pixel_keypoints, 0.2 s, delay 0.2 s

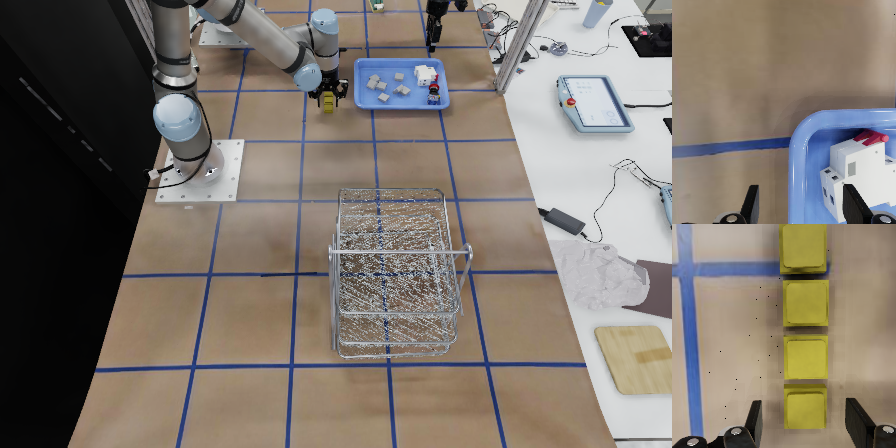R -29 -422 1342, 1 49 87, 100 -1 0, 59. L 349 -654 1412, 0 70 71, -2 71 -70, 59. Camera 988, -1 -49 -87

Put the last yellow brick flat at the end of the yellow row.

R491268470479309476505309476 L602168483597230481593216487
